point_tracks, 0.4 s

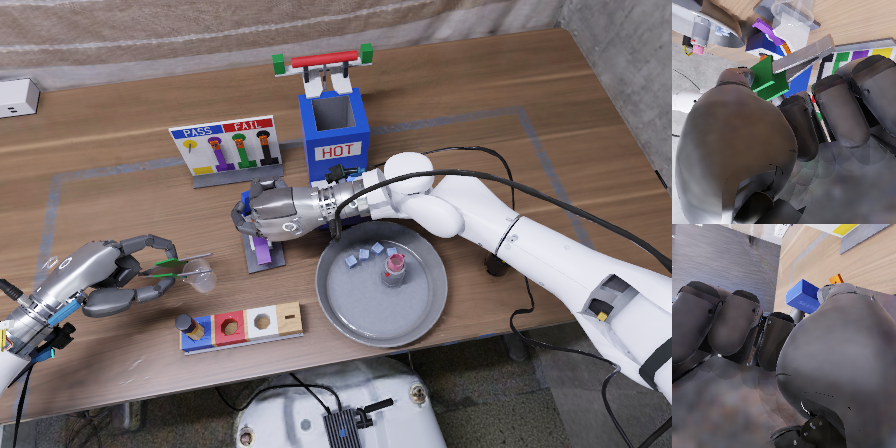R -151 -38 751, -62 -26 74, 78 -30 55, 18, tips -10 -155 231, -7 -177 232, 4 -143 136, 26 -145 127, 36 -153 115. L -254 71 661, 77 16 62, -4 -95 29, 23, tips -46 154 223, -46 185 224, -16 144 127, 5 147 123, 21 152 116. Camera 763, 0 -46 -89
0: (286.6, 220.0, 0.662)
1: (240.0, 205.5, 0.741)
2: (259.1, 199.5, 0.761)
3: (-0.010, -0.155, 0.231)
4: (-0.007, -0.177, 0.232)
5: (0.004, -0.143, 0.136)
6: (0.026, -0.145, 0.127)
7: (0.036, -0.153, 0.115)
10: (82.2, 262.2, 0.586)
11: (171.8, 256.3, 0.667)
12: (169.9, 284.1, 0.655)
13: (-0.046, 0.154, 0.223)
14: (-0.046, 0.185, 0.224)
15: (-0.016, 0.144, 0.127)
16: (0.005, 0.147, 0.123)
17: (0.021, 0.152, 0.116)

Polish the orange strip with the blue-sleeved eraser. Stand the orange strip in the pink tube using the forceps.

0: (292.3, 242.7, 0.670)
1: (247.8, 225.8, 0.751)
2: (262.8, 220.6, 0.767)
3: (-0.010, -0.155, 0.232)
10: (82.2, 262.3, 0.586)
11: (171.8, 256.5, 0.667)
12: (169.9, 284.1, 0.654)
